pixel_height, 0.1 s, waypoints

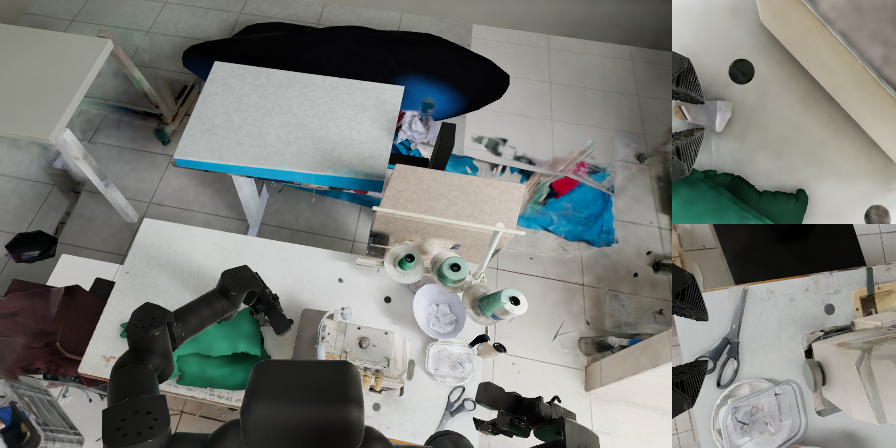R 356 1187 93, -28 95 12, 38 0 92, 36. L -202 1387 379, 4 100 -5, -79 0 -61, 22. Camera 1401, 0 89 46, 100 0 0

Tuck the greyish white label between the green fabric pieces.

R479411214500500500501 L268317073499500500496
